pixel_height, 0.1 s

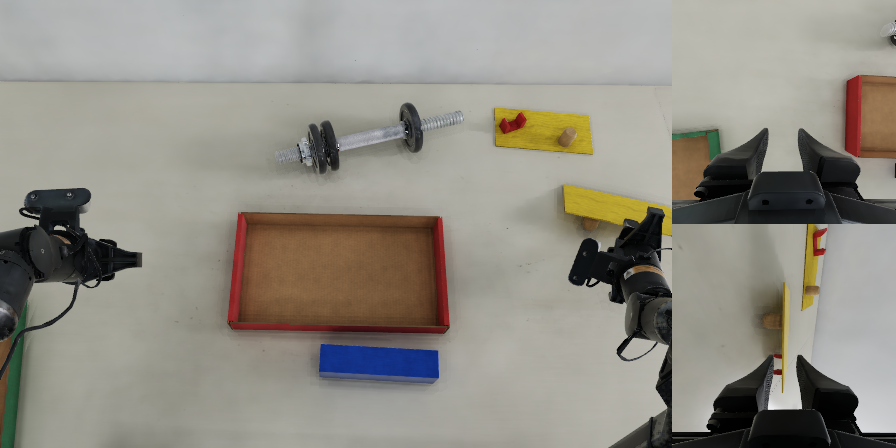R 486 836 371, 28 55 78, 9 -83 55, 30. L -333 767 296, 1 94 35, 100 -1 0, 39. Camera 909, 1 91 42, 100 -1 0

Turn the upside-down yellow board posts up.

R627232069500500500501 L099260142500500500501
